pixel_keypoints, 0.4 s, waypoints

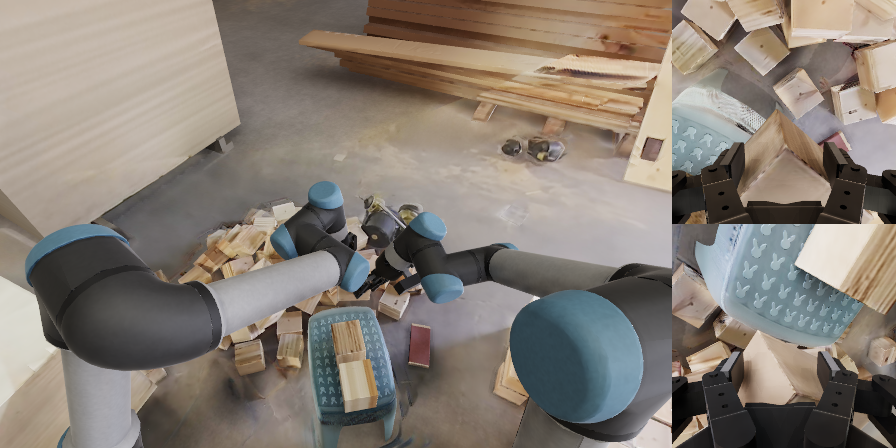R 84 183 964, -44 62 65, -73 18 -66, 55. L 13 124 996, 13 66 74, 69 -59 41, 57. Camera 1226, -2 -71 -71

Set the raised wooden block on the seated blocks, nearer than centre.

R559609355541637368525655365 L496572348515593369493631358
